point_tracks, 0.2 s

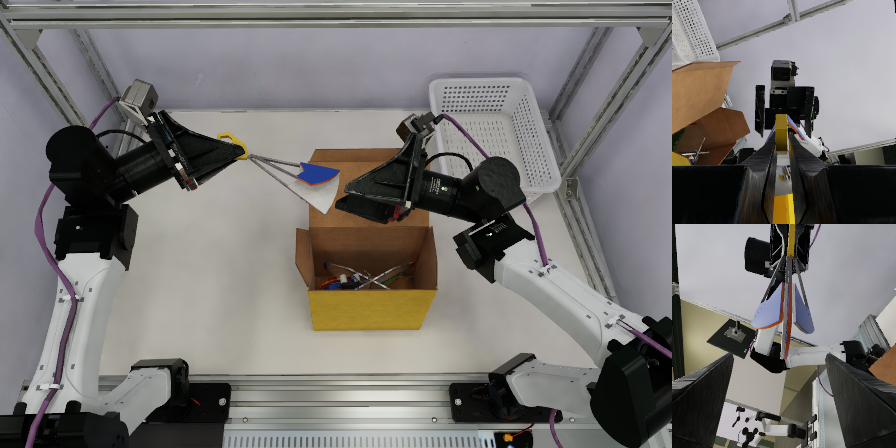R 18 -42 663, -96 -25 -9, -14 19 97, 83. L -144 -105 666, 84 -50 23, 12 -25 -96, 8. Camera 954, -1 -51 -86
0: (429.7, 215.5, 0.674)
1: (355.6, 184.1, 0.613)
2: (343.0, 203.0, 0.713)
10: (155.2, 190.4, 0.639)
11: (232.9, 145.6, 0.653)
12: (234.7, 153.4, 0.680)

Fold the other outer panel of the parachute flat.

0: (414.0, 207.3, 0.675)
1: (338.3, 171.7, 0.617)
2: (328.8, 195.3, 0.717)
10: (155.2, 190.4, 0.639)
11: (233.2, 146.7, 0.657)
12: (234.5, 152.3, 0.676)
